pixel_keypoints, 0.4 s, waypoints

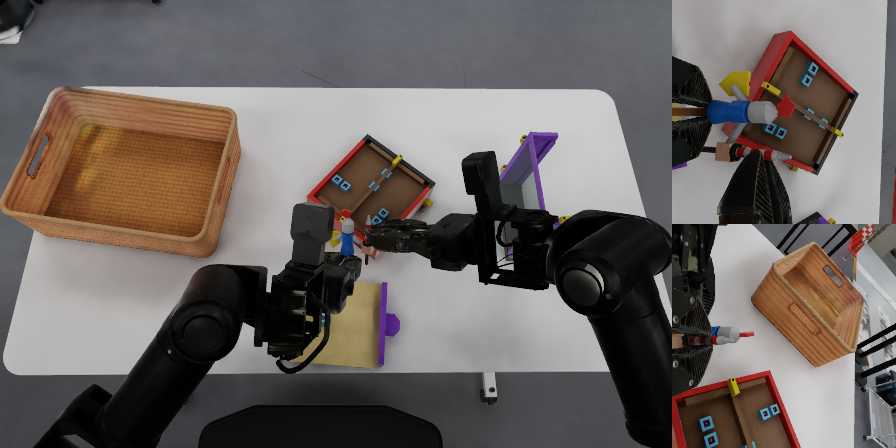R 59 14 773, -77 -8 63, 61 -38 69, 7. L 16 59 812, 29 -20 94, 95 16 -26, 9. Camera 872, 2 -39 -92

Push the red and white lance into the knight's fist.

R604527502529523496544508508 L487585498515553500504549497
